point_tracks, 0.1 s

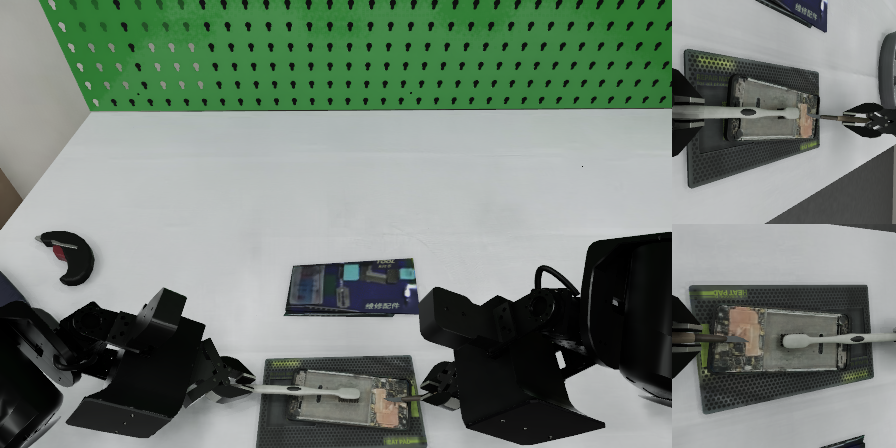R 126 215 526, -48 59 65, 9 -71 70, 9. L -125 213 547, 82 43 39, -3 70 -71, 10. Camera 580, 1 -71 -71
0: (504.2, 356.3, 0.448)
1: (435.4, 403.2, 0.516)
2: (433.7, 380.8, 0.536)
10: (152.4, 357.4, 0.500)
11: (239.5, 395.7, 0.536)
12: (243.8, 373.7, 0.557)

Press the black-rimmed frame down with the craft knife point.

0: (504.0, 356.2, 0.448)
1: (435.1, 399.7, 0.519)
2: (433.9, 384.2, 0.533)
10: (159.0, 339.2, 0.514)
11: (244.1, 374.6, 0.553)
12: (247.1, 358.6, 0.570)
